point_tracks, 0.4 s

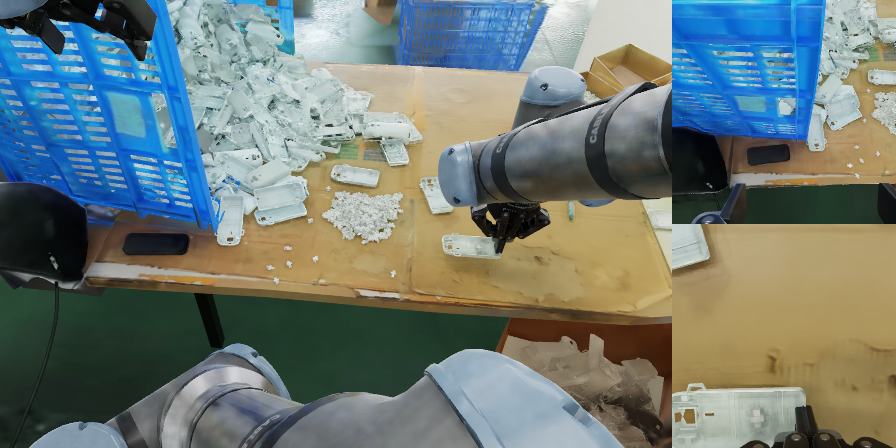R 283 36 900, -1 70 72, 100 7 -6, 2. L -250 -186 557, 2 25 97, 99 11 -5, 88. Camera 714, 1 -69 -72
0: (517.1, 193.7, 0.814)
1: (493.0, 244.5, 0.901)
2: (505.7, 245.4, 0.900)
10: (37.9, -30.6, 0.441)
11: (151.5, 54.9, 0.554)
12: (54.1, 45.9, 0.559)

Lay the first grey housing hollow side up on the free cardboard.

0: (542.4, 205.1, 0.805)
1: (515.8, 255.2, 0.892)
2: (528.0, 256.3, 0.890)
